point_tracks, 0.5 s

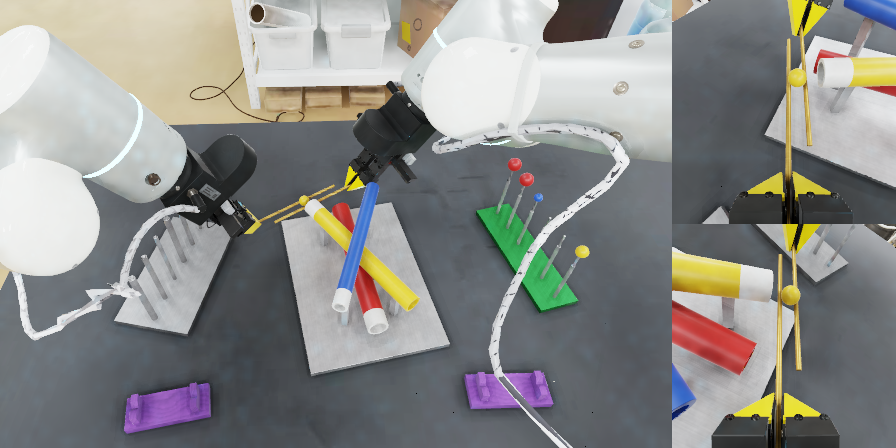R 30 -66 766, -55 60 58, -54 -78 30, 3. L -129 1 705, 42 36 84, 56 62 -54, 4. Camera 592, -1 -66 -75
0: (401.0, 130.3, 0.696)
1: (358.8, 188.8, 0.763)
2: (350.8, 177.9, 0.770)
10: (196.9, 191.6, 0.605)
11: (253.7, 229.9, 0.699)
12: (246.4, 220.0, 0.712)

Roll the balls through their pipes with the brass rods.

0: (401.0, 130.4, 0.696)
1: (358.3, 188.0, 0.763)
2: (351.5, 178.7, 0.769)
10: (197.8, 189.4, 0.596)
11: (254.5, 227.8, 0.691)
12: (248.2, 219.3, 0.701)
